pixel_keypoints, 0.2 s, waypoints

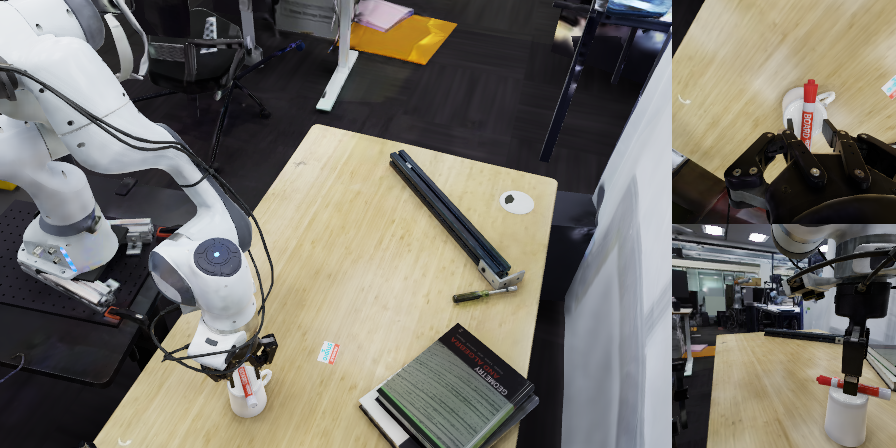R -173 288 1063, 0 70 71, 93 -26 26, 45. Camera 1061, 0 -70 -71

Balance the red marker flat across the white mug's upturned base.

R400665486392726487422712486
